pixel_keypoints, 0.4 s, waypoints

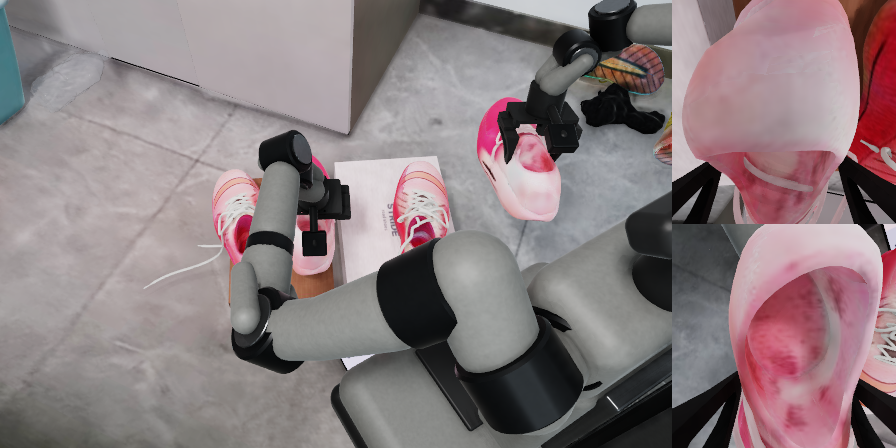R 339 -117 963, 0 77 64, -100 2 -3, 76. L -45 -17 1053, -4 35 94, -100 3 -6, 89. Camera 1077, 0 -55 -83

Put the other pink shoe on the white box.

R709306500713399500672401500 L475450512456488513494485511
